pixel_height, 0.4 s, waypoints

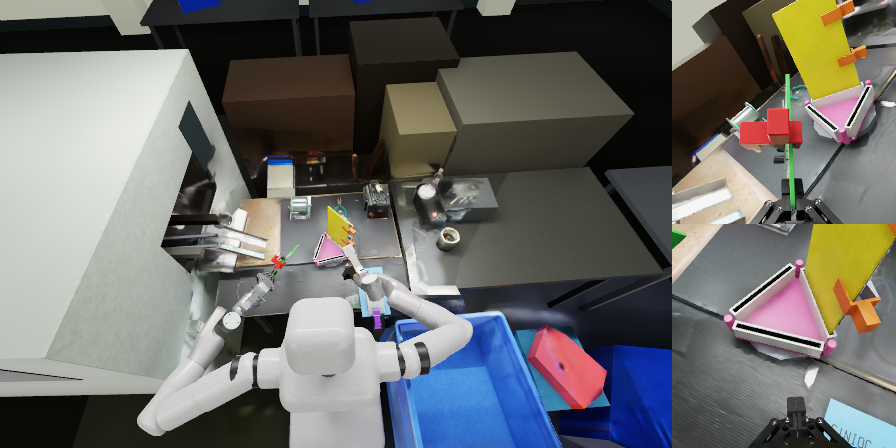R 30 1205 528, -34 71 61, 87 -1 50, 0. L -277 1146 486, 48 23 85, 72 44 -53, 4. Camera 1330, -1 85 53, 100 2 0

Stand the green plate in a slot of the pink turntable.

R347269125 L281259214479489493496
